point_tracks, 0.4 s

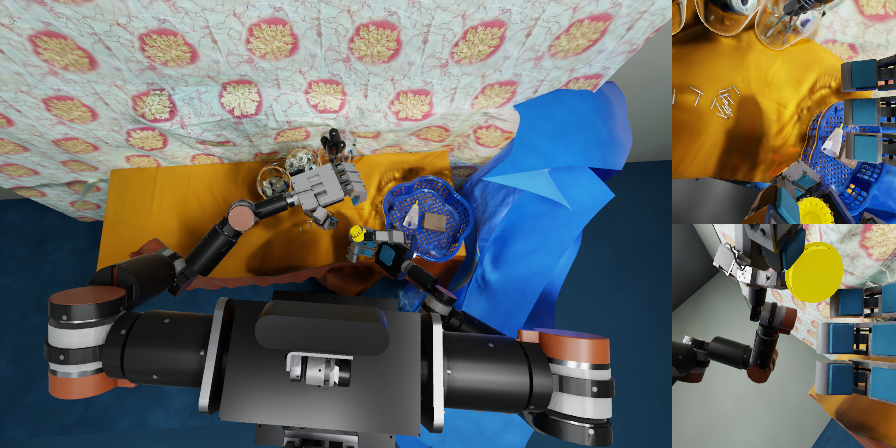R 72 41 1070, -85 -10 -52, 53 -15 -83, 27, tips -99 -62 138, -102 -116 138, -65 -114 123, -39 -129 119. L 14 -39 1044, 11 29 95, 60 -78 17, 58, tips -101 58 140, -110 133 142, -81 146 139, -51 156 134. Camera 1238, 0 -31 -95
0: (390.8, 240.7, 1.133)
1: (355.5, 238.5, 1.090)
2: (364.7, 236.6, 1.051)
3: (-0.099, -0.062, 0.138)
4: (-0.102, -0.116, 0.138)
5: (-0.065, -0.114, 0.123)
6: (-0.039, -0.129, 0.119)
10: (336.4, 195.6, 0.929)
11: (348.6, 200.2, 1.050)
12: (332.6, 221.0, 1.037)
13: (-0.101, 0.058, 0.140)
14: (-0.110, 0.133, 0.142)
15: (-0.081, 0.146, 0.139)
16: (-0.051, 0.156, 0.134)

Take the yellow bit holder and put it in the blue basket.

0: (390.8, 241.8, 1.133)
1: (355.7, 239.6, 1.089)
2: (364.5, 237.9, 1.052)
6: (-0.039, -0.130, 0.119)
10: (335.3, 195.4, 0.928)
11: (347.9, 199.6, 1.049)
12: (331.4, 221.2, 1.035)
13: (-0.101, 0.059, 0.139)
14: (-0.110, 0.133, 0.141)
